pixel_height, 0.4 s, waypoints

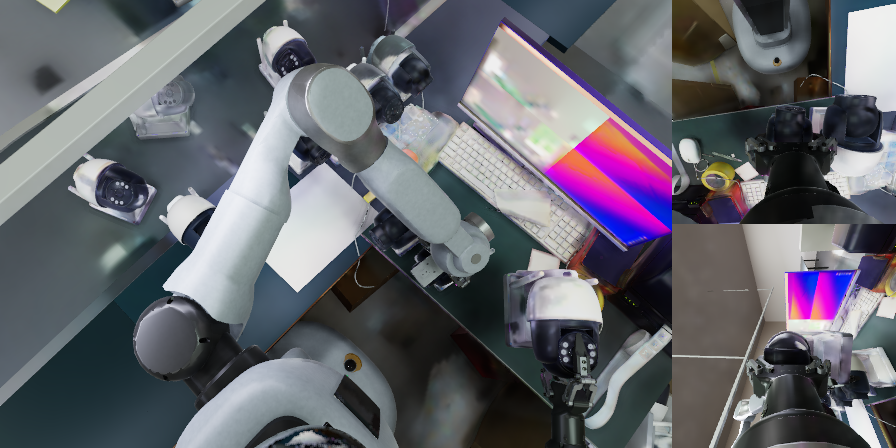R 385 797 26, 6 -7 100, 0 100 7, 90. L 244 1062 198, 12 99 8, -62 1 79, 100. Camera 1182, 0 96 26, 100 0 0

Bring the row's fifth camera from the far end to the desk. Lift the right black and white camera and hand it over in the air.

R565334385500500500459 L439263118500500500502
